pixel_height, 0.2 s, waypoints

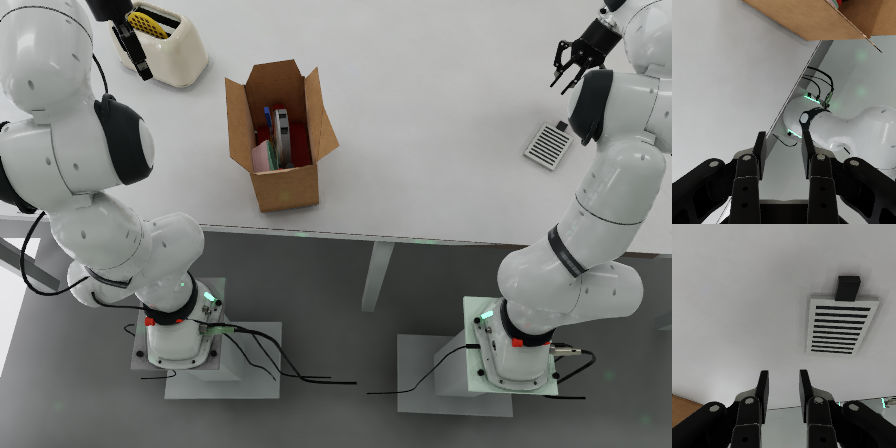R 560 995 817, -42 84 -35, 77 12 -62, 28. L -381 822 704, 25 86 -45, 45 -51 -73, 34. Camera 1129, 1 91 41, 100 -1 0

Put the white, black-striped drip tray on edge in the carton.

R574091117493497494499 L144072307500500500501
